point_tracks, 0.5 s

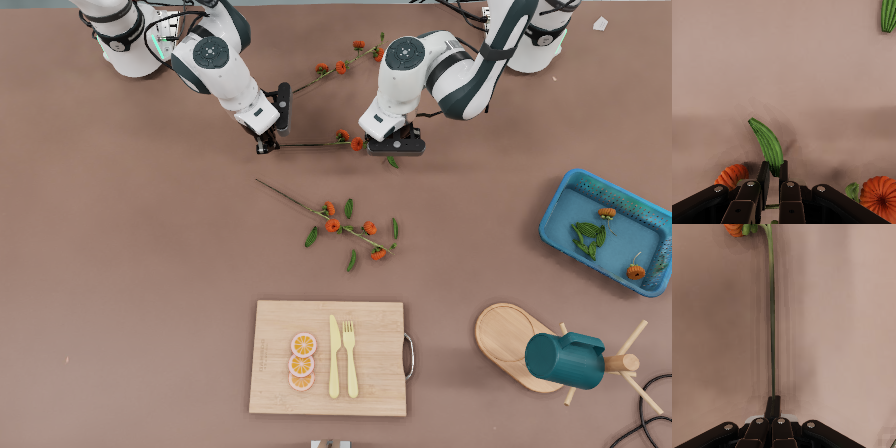R -157 -200 1184, 22 34 92, -2 94 -34, 1. L 134 -184 1155, 3 34 94, -100 -1 3, 13. Camera 1059, -2 -34 -94
0: (256.9, 120.2, 1.074)
1: (274.8, 142.0, 1.187)
2: (274.3, 149.4, 1.180)
10: (394.2, 124.0, 1.042)
11: (383.2, 150.2, 1.155)
12: (396.4, 150.2, 1.154)

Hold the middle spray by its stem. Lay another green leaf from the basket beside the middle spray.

0: (257.0, 120.2, 1.073)
1: (274.9, 142.2, 1.187)
2: (274.4, 149.2, 1.180)
10: (389.5, 130.3, 1.053)
11: (381.5, 155.5, 1.167)
12: (389.6, 155.6, 1.166)
